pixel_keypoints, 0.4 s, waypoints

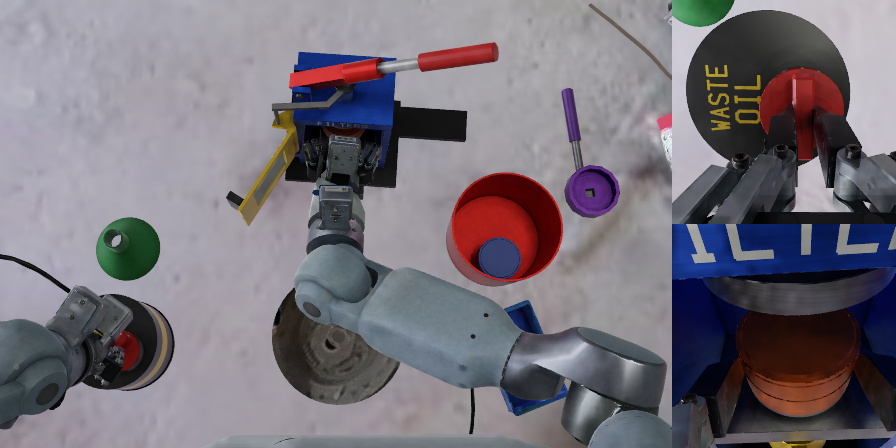R 12 -154 1244, 6 -78 63, 100 7 -1, 67. L -302 171 1149, 8 8 99, 83 54 -11, 12. Camera 1329, 0 -19 -98

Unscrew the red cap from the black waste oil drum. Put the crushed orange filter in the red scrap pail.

R503459484492365484523368485 L253700499287688501274686499
